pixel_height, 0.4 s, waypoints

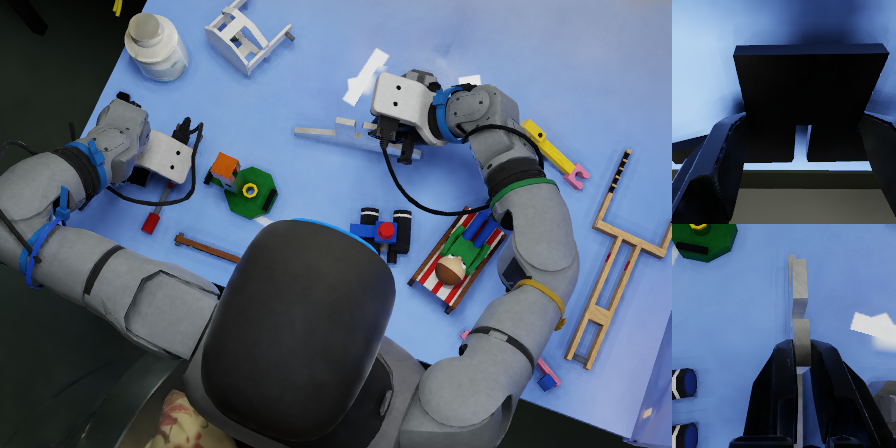R 52 927 332, -69 71 14, 19 0 98, 8. L -288 995 315, -25 97 8, -33 0 -95, 60. Camera 1008, 0 98 22, 100 0 0

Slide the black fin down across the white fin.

R376129081500500500492 L121153035500501500459
